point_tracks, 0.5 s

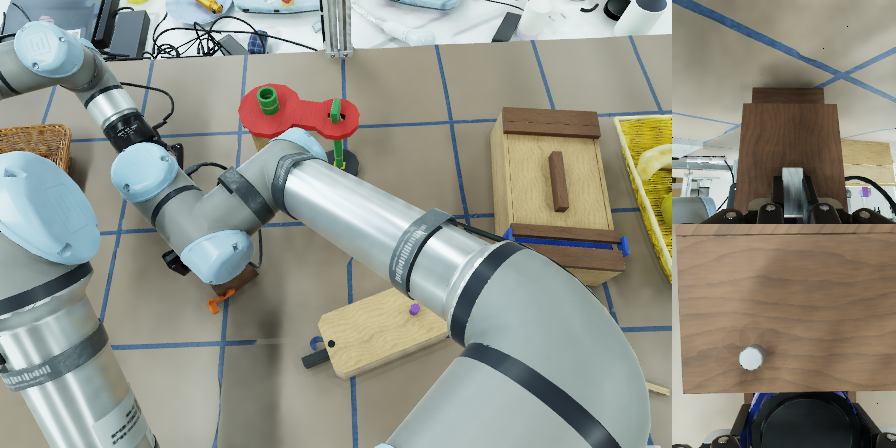R -221 61 807, 4 41 91, 79 -57 22, 67. L -295 -46 803, 55 83 10, 80 -56 23, 15. Camera 817, -4 -41 -91
0: (195.9, 231.6, 0.697)
1: (197.7, 270.8, 0.797)
2: (237.3, 243.4, 0.816)
10: (138.1, 144.9, 0.791)
11: (185.1, 194.3, 0.807)
12: (168.6, 204.6, 0.799)

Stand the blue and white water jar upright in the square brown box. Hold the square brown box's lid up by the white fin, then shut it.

0: (196.3, 232.1, 0.699)
1: (194.9, 273.2, 0.798)
2: (240.5, 241.8, 0.820)
10: (138.1, 144.9, 0.791)
11: (181.6, 196.5, 0.805)
12: (172.2, 202.4, 0.801)
